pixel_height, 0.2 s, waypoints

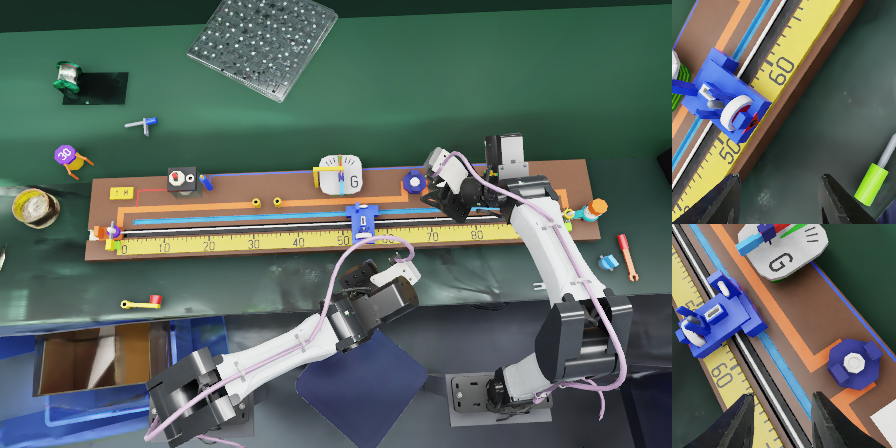R 187 922 324, -63 74 24, 49 14 86, 27. L 72 955 170, 20 77 60, 58 41 -71, 36. Camera 1084, 0 96 27, 100 0 0

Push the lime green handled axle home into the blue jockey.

R430193162500500500501 L370282116475518515499
